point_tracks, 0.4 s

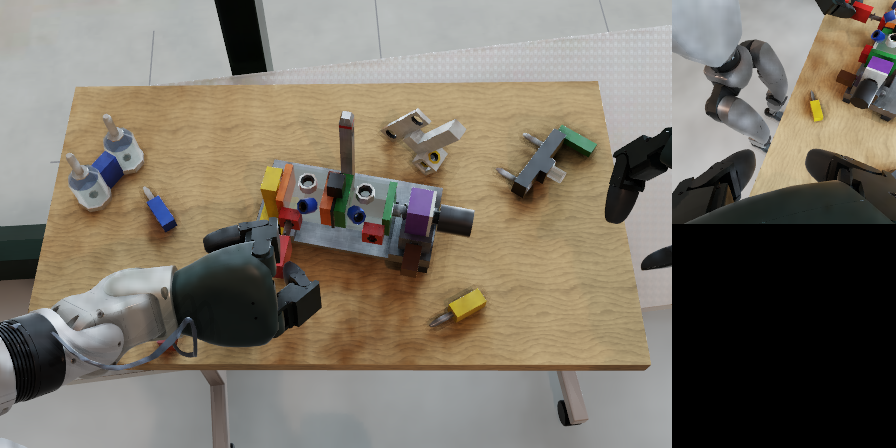R 242 9 613, -57 64 52, -35 -76 55, 39, tips -27 53 125, -26 99 122, -53 37 50. L -54 40 701, 28 -26 92, 94 25 -22, 13, tips 16 71 117, 19 91 115, 49 35 46. Camera 803, -3 -46 -89
0: (758.4, 131.3, 0.551)
1: (653.5, 263.5, 0.597)
2: (612.2, 207.8, 0.630)
3: (-0.027, 0.053, 0.125)
4: (-0.026, 0.099, 0.122)
5: (-0.053, 0.037, 0.050)
10: (223.4, 314.8, 0.590)
11: (294.3, 271.7, 0.697)
12: (261.6, 262.4, 0.704)
13: (0.016, 0.071, 0.117)
14: (0.019, 0.091, 0.115)
15: (0.049, 0.035, 0.046)

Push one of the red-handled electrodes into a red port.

0: (758.5, 131.3, 0.551)
1: (655.6, 266.3, 0.595)
2: (610.3, 205.2, 0.631)
3: (-0.027, 0.054, 0.125)
10: (215.3, 319.4, 0.592)
11: (281.9, 288.2, 0.703)
12: (262.5, 282.0, 0.708)
14: (0.019, 0.092, 0.115)
